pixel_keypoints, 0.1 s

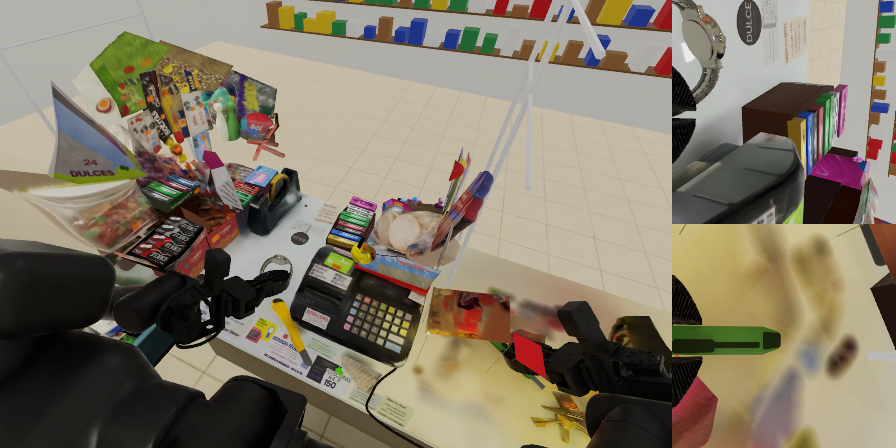R 388 285 688, -34 18 92, 84 -37 39, 22. L -127 133 772, 66 -20 72, 73 38 -57, 5. Camera 691, 0 -71 -70

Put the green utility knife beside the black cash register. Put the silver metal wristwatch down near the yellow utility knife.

R730712500672696506678689494 L394605470445584453442578450
